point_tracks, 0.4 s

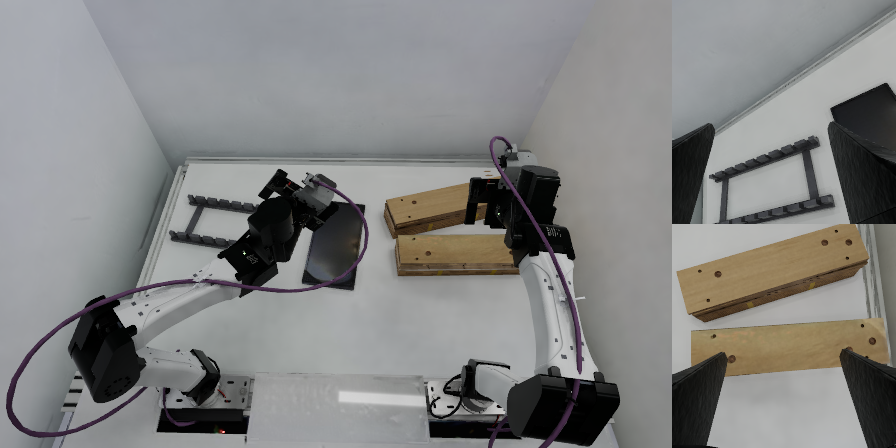R 343 -38 844, 5 -41 91, 100 2 -5, 92. L -80 -79 835, 25 -77 59, 82 50 30, 91. Camera 972, -1 -57 -82
0: (510.2, 229.7, 0.735)
1: (464.9, 206.5, 0.847)
2: (516.1, 207.5, 0.842)
10: (281.1, 230.3, 0.765)
11: (320.5, 200.9, 0.852)
12: (277.8, 174.4, 0.819)

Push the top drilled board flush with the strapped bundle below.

0: (510.4, 231.0, 0.727)
1: (466.3, 207.2, 0.841)
2: (518.0, 211.0, 0.834)
10: (281.1, 230.3, 0.765)
11: (320.5, 201.0, 0.852)
12: (277.7, 174.4, 0.819)
